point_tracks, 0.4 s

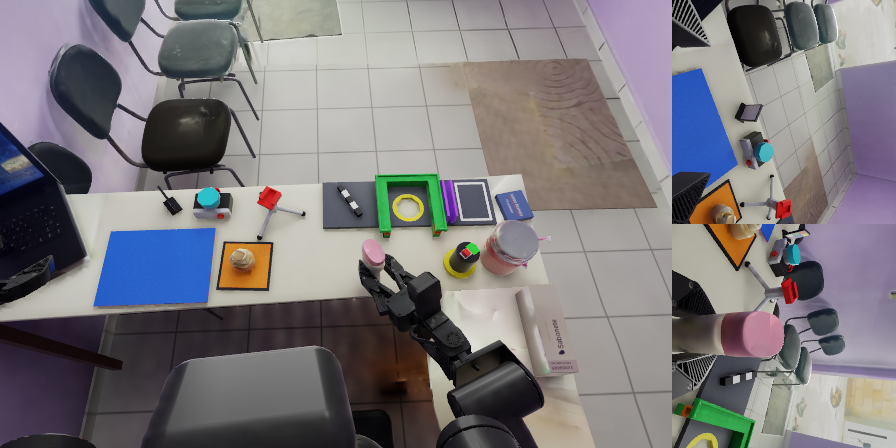R 71 80 836, -49 -53 69, 85 -47 24, 30. L -520 40 696, 29 -42 86, 93 32 -16, 103. Camera 919, 0 -45 -89
0: (405.4, 301.1, 0.753)
1: (360.2, 268.7, 0.830)
2: (380.0, 256.8, 0.842)
10: (-41.0, 285.5, 0.593)
11: (64.4, 258.9, 0.686)
12: (6.2, 235.3, 0.705)

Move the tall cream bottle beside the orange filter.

0: (390.0, 291.1, 0.763)
1: (341.1, 267.9, 0.832)
2: (347.2, 261.0, 0.839)
